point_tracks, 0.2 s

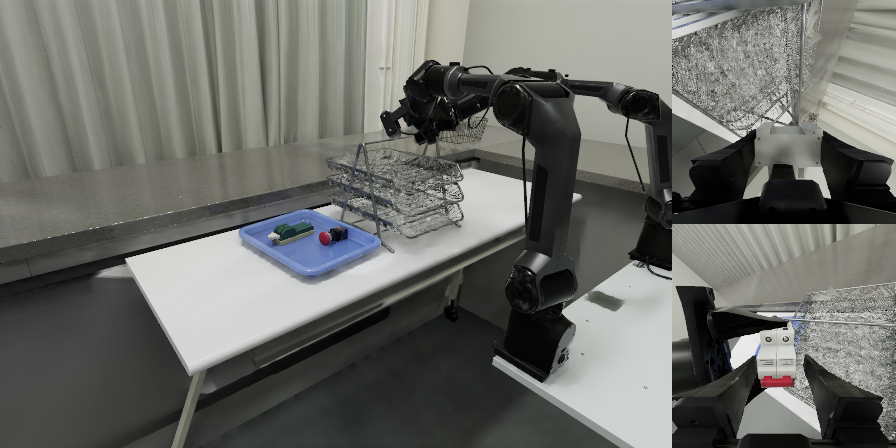R 232 -250 995, -86 40 31, 38 11 92, 58. L 203 -245 997, 11 20 97, -33 -92 22, 74. Camera 472, 0 -92 -39
0: (474.0, 101.5, 0.958)
1: (425.2, 119.5, 0.959)
2: (430.2, 129.9, 1.030)
10: (421.0, 103.8, 0.880)
11: (409.2, 111.5, 1.008)
12: (423.0, 143.6, 0.987)

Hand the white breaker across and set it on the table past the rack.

0: (474.3, 99.5, 0.956)
1: (425.1, 116.5, 0.959)
2: (429.5, 126.6, 1.027)
10: (421.0, 103.9, 0.880)
11: (410.4, 114.3, 1.006)
12: (421.8, 140.7, 0.989)
